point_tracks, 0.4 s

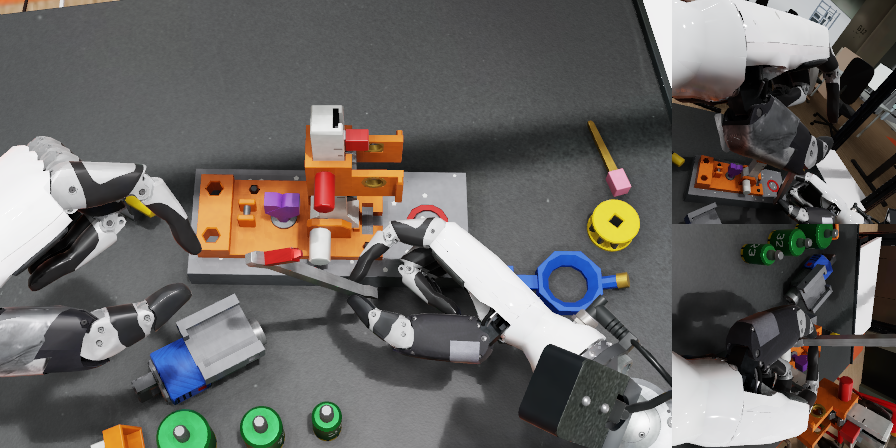R 11 46 684, -97 11 23, -5 -97 24, 7, tips 10 92 180, 0 115 179, -11 82 116, -28 85 117, -46 87 119. L -73 23 476, 93 15 35, -24 95 21, 17, tips 6 -86 182, -4 -121 179, -16 -83 118, -33 -83 117, -51 -87 118. Camera 769, 0 -39 -92
0: (522.0, 272.6, 0.657)
1: (352.2, 307.8, 0.681)
2: (350.0, 270.3, 0.687)
3: (0.010, 0.092, 0.180)
4: (0.000, 0.115, 0.179)
5: (-0.011, 0.082, 0.116)
6: (-0.028, 0.085, 0.117)
7: (-0.046, 0.087, 0.119)
10: (-71.8, 234.0, 0.434)
11: (180.8, 305.2, 0.480)
12: (196.1, 234.4, 0.472)
13: (0.006, -0.086, 0.182)
14: (-0.004, -0.121, 0.179)
15: (-0.016, -0.083, 0.118)
16: (-0.033, -0.083, 0.117)
17: (-0.051, -0.087, 0.118)

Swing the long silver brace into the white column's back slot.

0: (521.9, 272.4, 0.657)
1: (351.8, 302.8, 0.681)
2: (350.1, 275.0, 0.686)
3: (0.011, 0.092, 0.180)
10: (-65.4, 246.5, 0.476)
11: (177.5, 298.9, 0.503)
12: (181.4, 214.4, 0.505)
13: (0.006, -0.087, 0.182)
14: (-0.004, -0.120, 0.178)
